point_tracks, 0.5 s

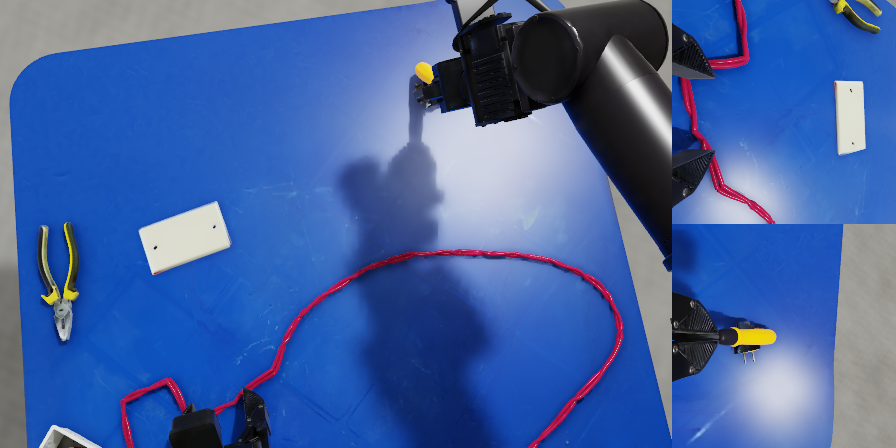R 141 -167 978, -7 -7 100, 97 -23 6, 5. L -148 233 983, -17 -40 90, 96 -27 6, 65. Camera 1028, 0 -24 -97
0: (469.9, 81.7, 0.859)
1: (437.2, 94.8, 0.977)
2: (456.2, 90.5, 0.979)
10: (224.4, 470.0, 0.875)
11: (252.7, 396.0, 0.986)
12: (188.5, 414.9, 0.981)

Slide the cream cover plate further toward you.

0: (480.5, 82.6, 0.858)
1: (447.0, 95.5, 0.977)
2: (461.8, 91.2, 0.978)
10: (217.0, 451.6, 0.853)
11: (247.2, 379.8, 0.965)
12: (182.0, 398.6, 0.959)
